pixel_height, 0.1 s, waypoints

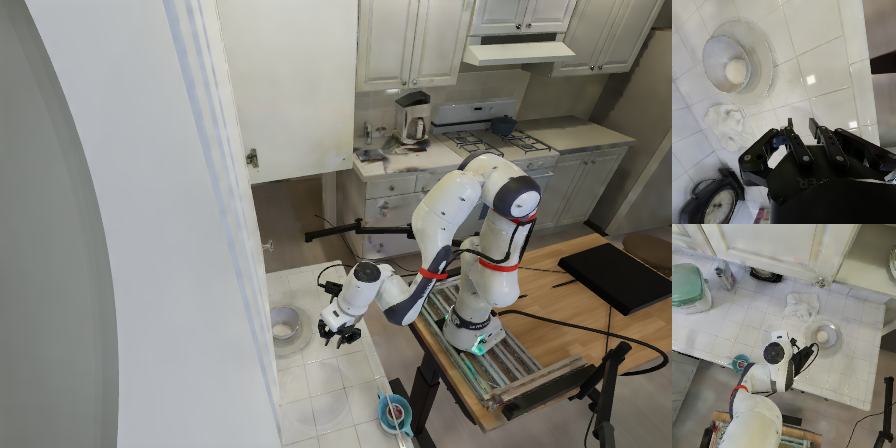R -11 923 593, -27 96 2, 96 27 -8, 34. Camera 1043, 0 60 80, 100 0 0

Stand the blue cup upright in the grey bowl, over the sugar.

R364362122500498500499
